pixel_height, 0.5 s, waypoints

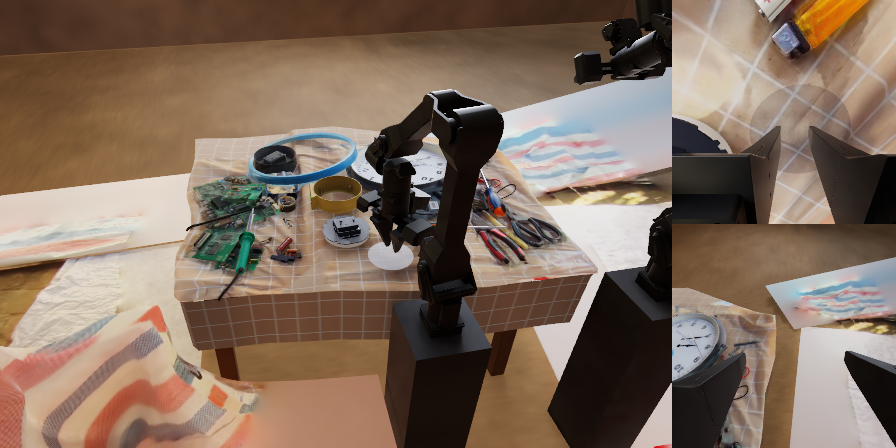R 573 369 1068, -14 60 78, 98 -1 19, 86. L 120 655 838, 1 100 -2, 60 -3 -80, 24. Camera 677, 0 58 81, 100 0 0

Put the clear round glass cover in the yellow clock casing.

L392247016500500501499
